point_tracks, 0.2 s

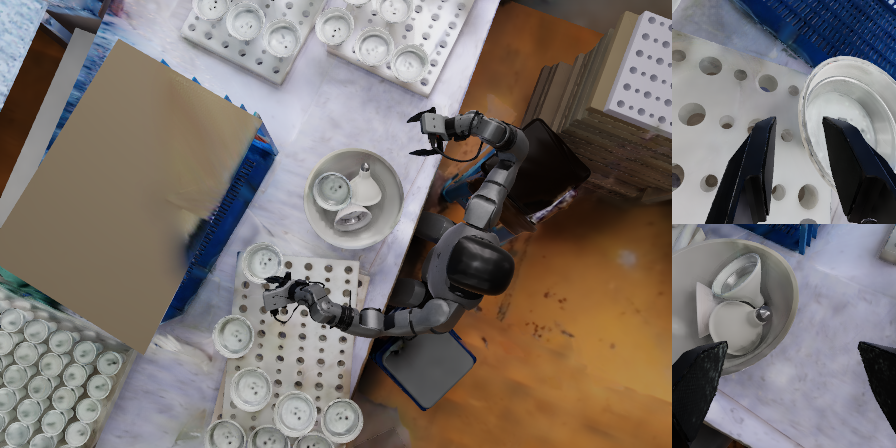R 201 -231 1251, -80 10 59, -5 -99 10, 82. L -191 171 1325, -78 -10 62, -8 -97 -25, 29. Camera 1504, 0 -8 -100
0: (454.9, 126.8, 1.180)
1: (413.3, 155.7, 1.246)
2: (410.7, 118.3, 1.256)
10: (298.9, 293.2, 1.250)
11: (266.8, 276.8, 1.319)
12: (268.8, 293.2, 1.331)

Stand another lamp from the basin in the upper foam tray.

0: (454.9, 126.7, 1.180)
1: (413.3, 155.7, 1.246)
2: (410.7, 118.2, 1.256)
10: (311.5, 288.4, 1.234)
11: (279.4, 268.9, 1.302)
12: (279.6, 286.0, 1.314)
